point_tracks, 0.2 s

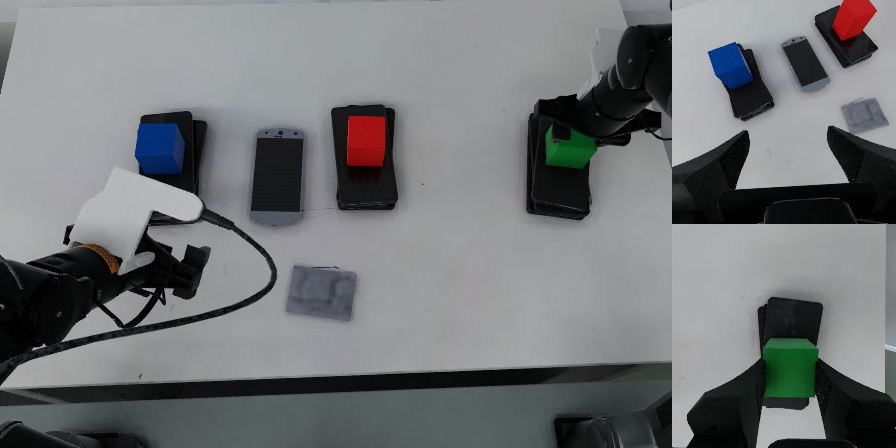R 316 -116 764, 2 20 98, 99 12 -5, 48. L -194 24 654, 19 -15 97, 94 33 -13, 93. Camera 728, 1 -40 -92
0: (616.0, 99.6, 0.646)
1: (549.1, 133.8, 0.766)
2: (600.7, 139.5, 0.763)
10: (102.7, 269.6, 0.537)
11: (209.5, 261.8, 0.646)
12: (120.2, 228.7, 0.661)

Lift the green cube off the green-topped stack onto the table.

0: (616.0, 99.5, 0.646)
1: (551.0, 134.0, 0.765)
2: (598.8, 139.3, 0.763)
10: (102.6, 269.7, 0.537)
11: (209.9, 262.1, 0.646)
12: (119.8, 228.5, 0.661)
